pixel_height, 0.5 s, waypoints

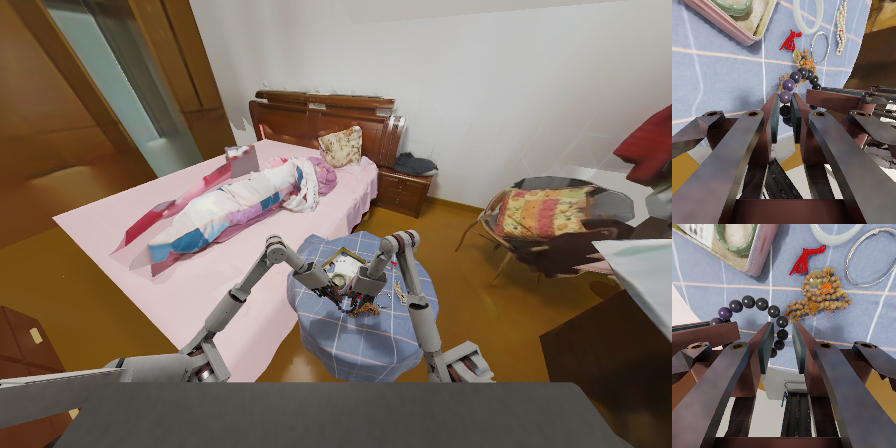R 69 650 321, -18 98 3, 97 19 -17, 21. L 1 644 334, 55 83 -10, 81 -56 -15, 12. Base. Camera 752, 0 65 76, 100 1 0

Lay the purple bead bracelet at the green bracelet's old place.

R370298120498508495507 L330301084501500500488 B500500500
